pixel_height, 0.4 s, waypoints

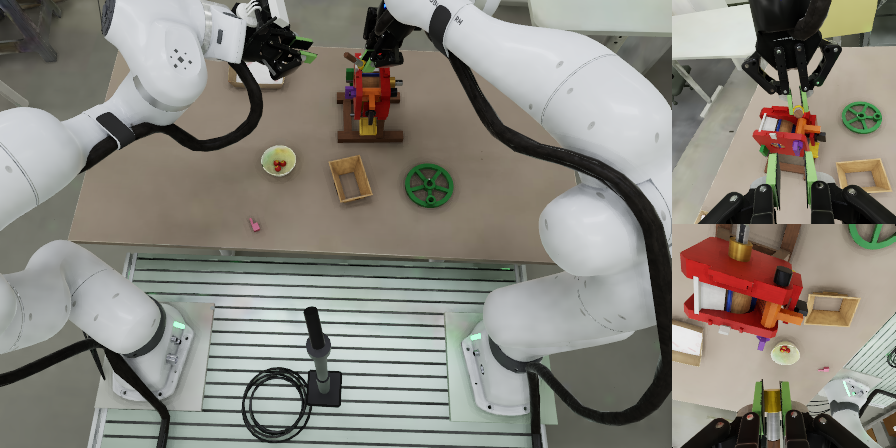R 72 787 673, -36 93 -4, 29 7 -95, 16. L -46 721 644, 78 55 30, 27 14 -95, 26. Camera 1076, 1 92 38, 100 -1 0

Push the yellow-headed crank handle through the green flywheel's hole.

R356061295499498510484 L307053353499496495499
